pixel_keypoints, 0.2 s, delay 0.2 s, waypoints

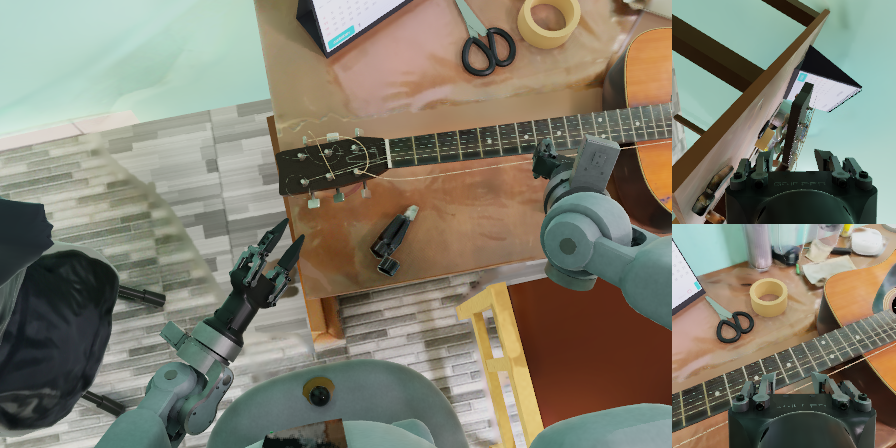R 329 -113 1132, 19 -43 88, 96 27 -7, 43. L -67 13 1188, 54 -81 22, -42 -49 -77, 50. Camera 1245, 0 -20 -98

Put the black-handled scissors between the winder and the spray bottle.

R724374509693329509732338510 L411611500444495499467530502
